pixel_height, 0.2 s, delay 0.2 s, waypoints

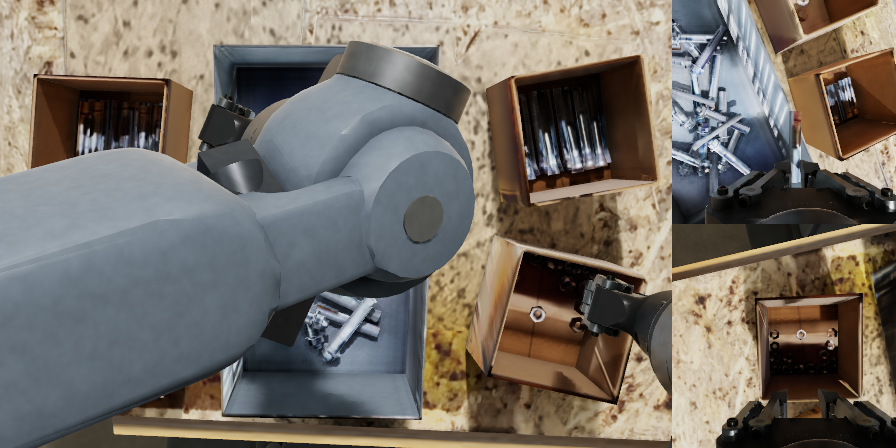R 217 669 -105, 0 100 0, -97 0 25, 28. L -69 653 20, -27 96 11, -88 -29 38, 10. Camera 836, 0 100 -7, 100 0 0

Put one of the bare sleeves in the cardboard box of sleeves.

R608297168500501500501 L117137173502488472490
